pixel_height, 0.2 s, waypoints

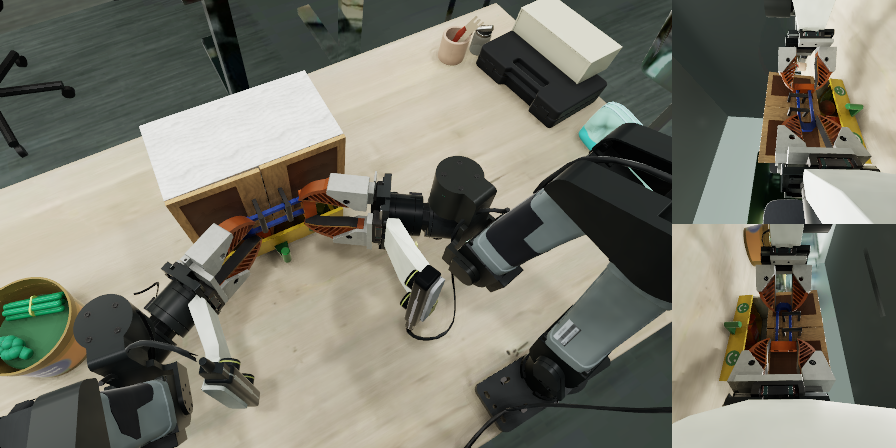R -33 516 295, -99 6 12, -5 -100 8, 54. L -127 516 253, 55 5 84, 4 100 -9, 36. Camera 659, 0 89 46, 100 0 0

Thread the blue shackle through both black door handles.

R306210143499497501485 L248234144500504500485
